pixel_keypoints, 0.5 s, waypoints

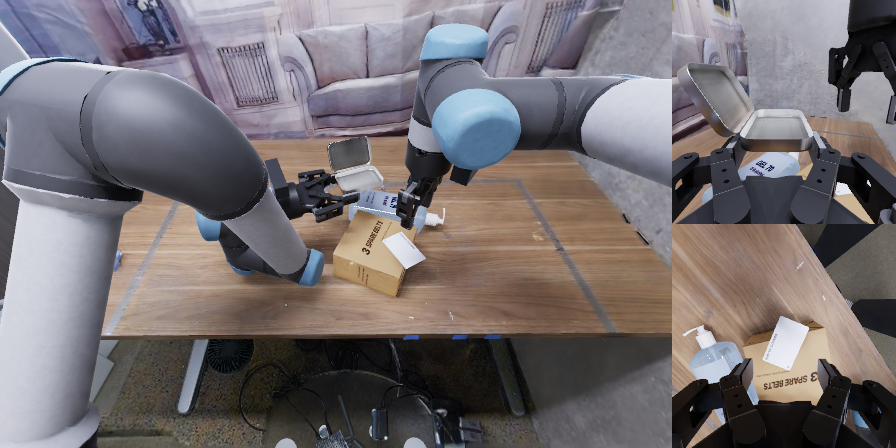R 152 -24 594, 2 68 73, -61 59 -53, 65. L 24 -79 669, 94 -26 22, 34 69 -64, 60. Camera 633, -2 -68 -73

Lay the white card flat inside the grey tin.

R590463585594516557564539592 L457465500514453520508436481
